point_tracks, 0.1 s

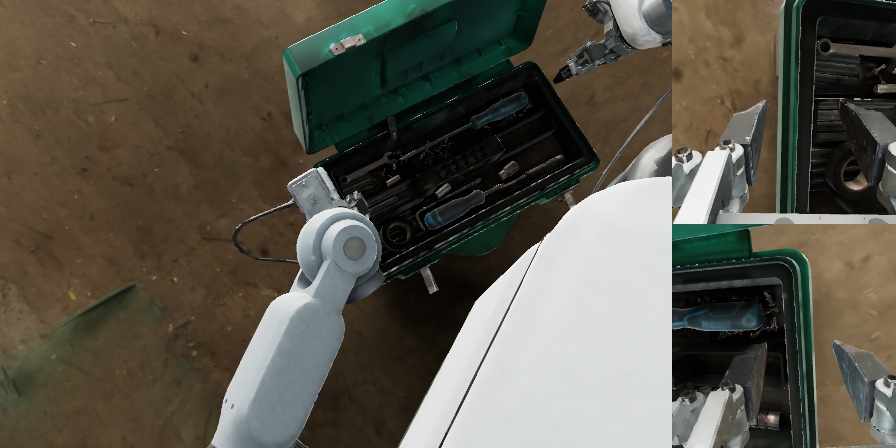R 398 -255 1121, -31 22 92, 85 -37 38, 45. L 2 -24 1036, -1 -18 98, 85 -51 -9, 46. Camera 1199, 0 -31 -95
0: (617.5, 42.2, 1.010)
1: (554.0, 80.9, 1.108)
2: (581.4, 70.3, 1.133)
10: (338.1, 222.5, 0.918)
11: (355.2, 198.4, 1.033)
12: (319.7, 219.9, 1.039)

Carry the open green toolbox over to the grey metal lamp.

0: (611.8, 49.4, 1.020)
1: (549.4, 87.1, 1.119)
2: (576.6, 76.4, 1.144)
10: (341.4, 226.5, 0.927)
11: (357.9, 202.1, 1.043)
12: (322.7, 223.3, 1.048)
